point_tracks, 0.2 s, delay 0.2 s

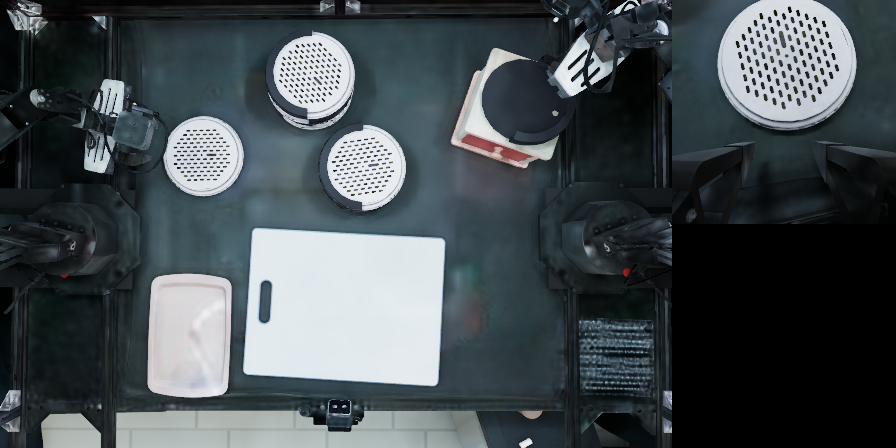R 359 -253 733, -13 -14 98, -73 69 0, 19. L -340 -152 833, 40 10 91, -22 98 -2, 50. Camera 867, -1 -3 -100
0: (614.7, 47.8, 0.615)
1: (569.2, 57.3, 0.733)
2: (551.5, 74.0, 0.733)
10: (90.0, 120.2, 0.724)
11: (144.6, 159.2, 0.833)
12: (153.1, 122.0, 0.834)

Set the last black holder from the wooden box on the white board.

0: (620.2, 48.1, 0.587)
1: (567.2, 63.6, 0.705)
2: (558.0, 72.7, 0.705)
10: (88.7, 121.4, 0.724)
11: (143.4, 160.4, 0.833)
12: (152.0, 122.9, 0.834)
